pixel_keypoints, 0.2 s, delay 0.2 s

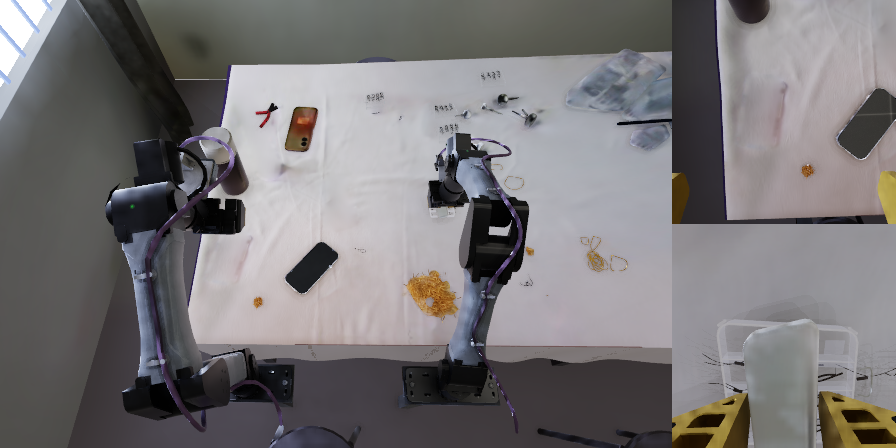R 296 -57 1069, 1 32 95, 100 -3 -1, 31. L -243 -17 734, 3 1 100, 100 3 -3, 92. Camera 950, -1 -46 -89

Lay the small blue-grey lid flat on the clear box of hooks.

R617443497591470497620468497 L361492532415499524358491529
